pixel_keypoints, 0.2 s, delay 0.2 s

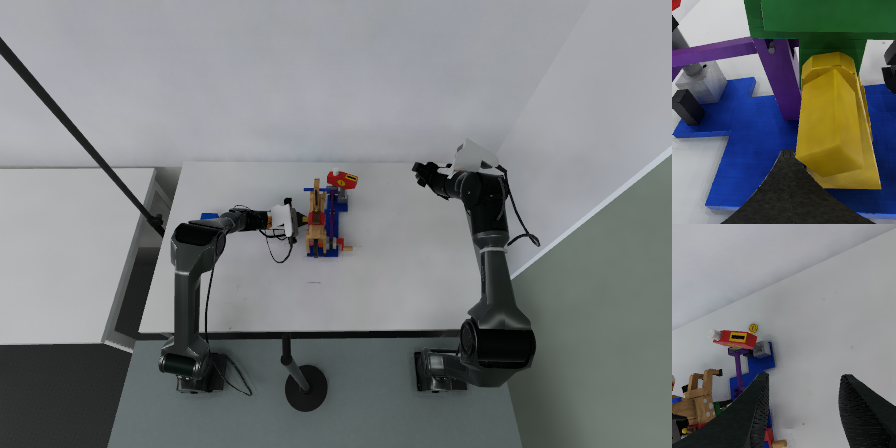R 215 -108 814, -21 -23 95, 87 40 29, 42. L -82 -10 1098, 87 0 49, 15 95 -27, 0. Camera 980, 1 -50 -87

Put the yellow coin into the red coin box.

R618441500581425501600440499 L439501490476507489475497489
